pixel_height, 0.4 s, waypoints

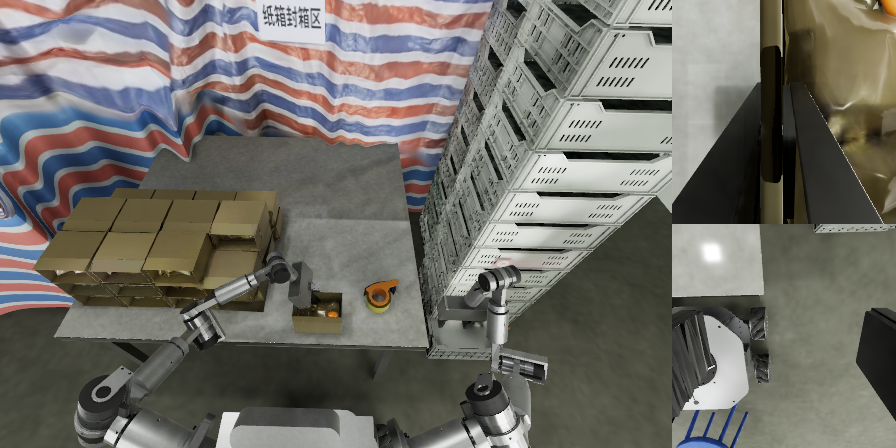R 400 1038 413, 0 100 2, 100 0 -4, 72. L -61 1135 543, 40 91 -1, -2 0 -100, 2. Camera 1245, 1 78 62, 100 -1 0

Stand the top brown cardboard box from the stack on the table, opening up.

R452323208500500500500 L316299106500499501498
